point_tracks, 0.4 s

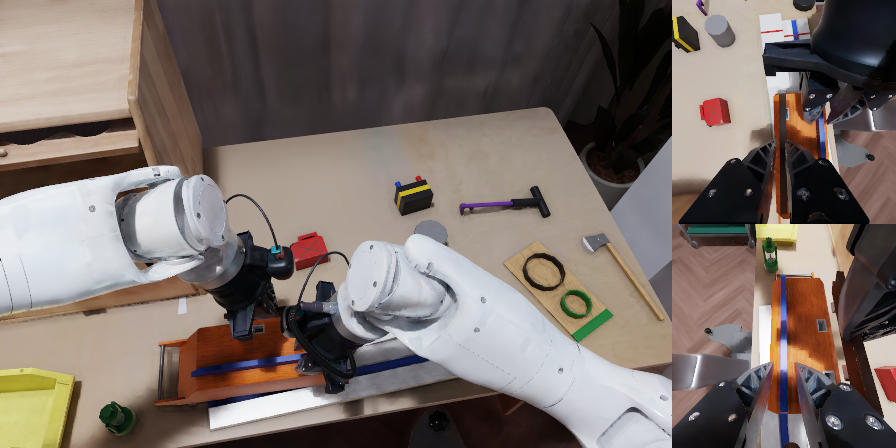R -47 189 718, -48 53 70, -11 -83 55, 25. L -95 123 715, 31 50 81, 8 83 -55, 8. Camera 817, 0 -55 -84
0: (344.9, 322.8, 0.634)
1: (304.9, 371.4, 0.705)
2: (302.4, 340.7, 0.730)
10: (229.7, 274.4, 0.618)
11: (269.9, 318.8, 0.707)
12: (269.7, 301.0, 0.722)

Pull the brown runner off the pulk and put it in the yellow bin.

0: (344.5, 322.2, 0.631)
1: (304.3, 371.9, 0.701)
2: (301.7, 339.7, 0.727)
10: (183.5, 264.2, 0.615)
11: (228.4, 308.7, 0.706)
12: (229.5, 295.7, 0.717)
